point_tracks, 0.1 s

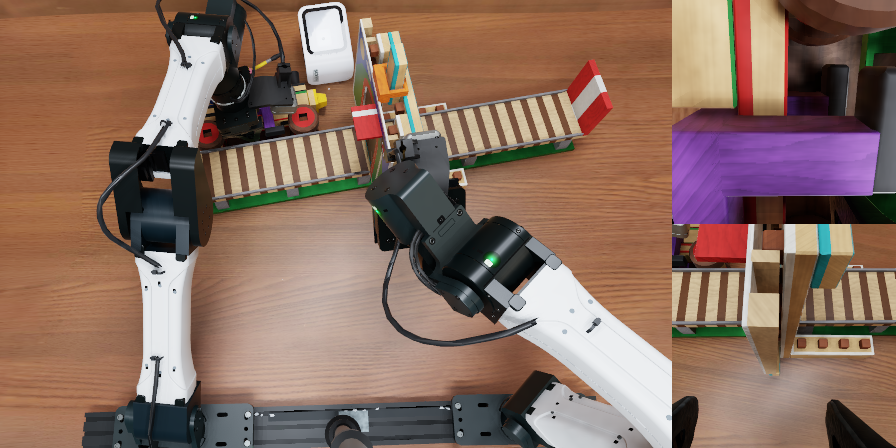R 87 -38 718, -13 -39 91, 99 -14 8, 57. L -149 -173 964, 15 30 94, 20 92 -33, 51. Camera 910, 1 -31 -95
0: (430.2, 231.9, 0.609)
1: (374.3, 198.2, 0.715)
2: (433.4, 189.9, 0.721)
10: (225.6, 86.2, 0.851)
11: (252.5, 141.5, 0.952)
12: (246.3, 105.8, 0.976)

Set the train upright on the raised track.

0: (430.3, 231.9, 0.608)
1: (374.2, 198.0, 0.715)
2: (433.4, 189.8, 0.721)
10: (224.2, 82.2, 0.840)
11: (252.2, 137.1, 0.943)
12: (245.9, 100.7, 0.965)
